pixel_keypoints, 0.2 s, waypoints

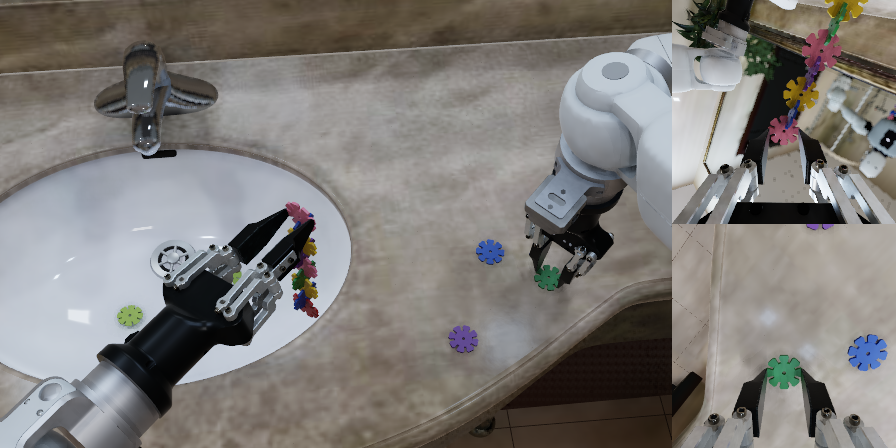R 243 56 1081, 0 53 85, -74 -58 35, 31. L -37 0 802, 64 -65 40, -71 -30 64, 31. Camera 963, 0 -52 -85

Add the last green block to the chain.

R737485491727582495701553490 L357648500441491495471511505
